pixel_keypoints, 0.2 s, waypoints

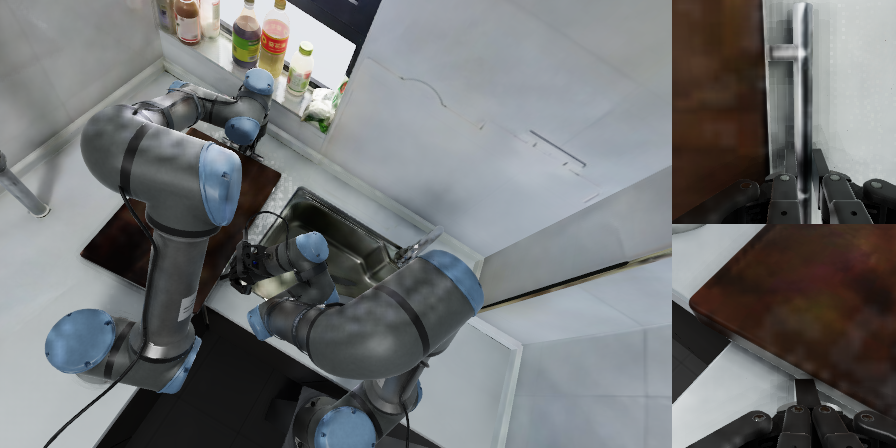R -305 149 977, -84 31 44, -14 -91 38, 0. L -281 -239 1163, -29 40 87, 38 -79 49, 13. Camera 1210, 28 -41 -87

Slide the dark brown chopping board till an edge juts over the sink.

R421564498388585499389578496 L419360501419391498415397503
